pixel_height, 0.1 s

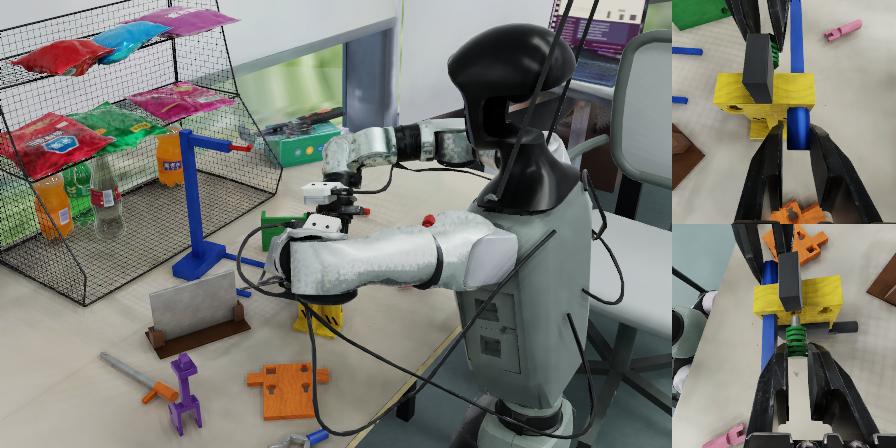R -9 611 990, -12 72 -68, -92 19 36, 15. L -14 616 906, 25 72 65, 93 0 -36, 17. Camera 710, 0 49 87, 100 0 0

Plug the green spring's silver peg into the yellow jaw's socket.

R329258098500500500485 L326288094500500500483
